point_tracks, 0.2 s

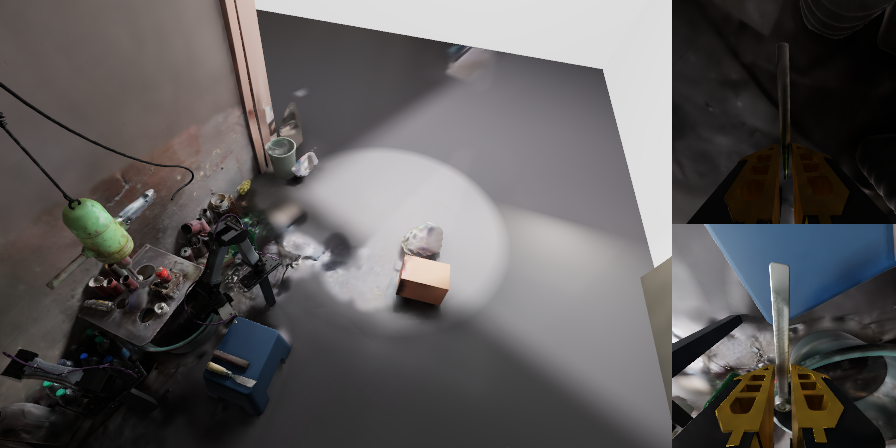R -507 395 1507, 2 58 81, -74 56 -38, 11. L -1012 817 1489, -11 73 68, -28 -68 68, 8. Camera 1418, 0 -63 -78
0: (217.6, 299.4, 1.409)
1: (228.9, 307.5, 1.512)
2: (223.0, 311.9, 1.501)
10: (104.0, 393.7, 1.408)
11: (114.3, 400.4, 1.499)
12: (113.2, 406.8, 1.480)

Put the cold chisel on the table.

0: (218.0, 306.6, 1.394)
1: (227.9, 315.3, 1.495)
2: (224.3, 318.5, 1.486)
10: (99.8, 391.8, 1.373)
11: (111.4, 402.4, 1.454)
12: (110.6, 406.9, 1.439)
